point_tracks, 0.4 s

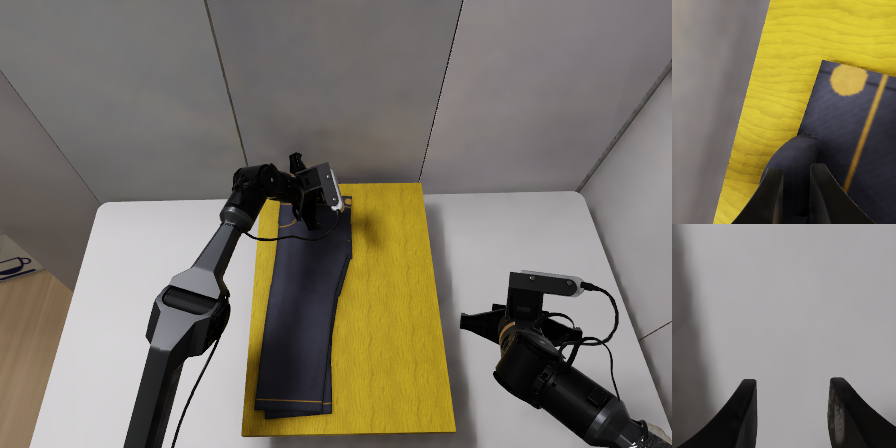R 287 145 753, 30 -8 95, 95 8 -29, 29. L -27 -62 1019, 50 6 87, 26 94 -21, 11. Camera 941, 0 -53 -85
0: (521.3, 337.8, 0.639)
1: (499.4, 312.6, 0.760)
2: (532.1, 316.8, 0.746)
10: (291.2, 188.3, 0.915)
11: (325.2, 201.9, 1.016)
12: (321.5, 188.3, 1.022)

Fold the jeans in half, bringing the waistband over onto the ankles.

0: (521.2, 337.9, 0.638)
1: (499.0, 312.6, 0.760)
2: (532.3, 316.8, 0.745)
10: (290.9, 169.9, 0.823)
11: (326.4, 176.8, 0.928)
12: (324.1, 167.0, 0.929)
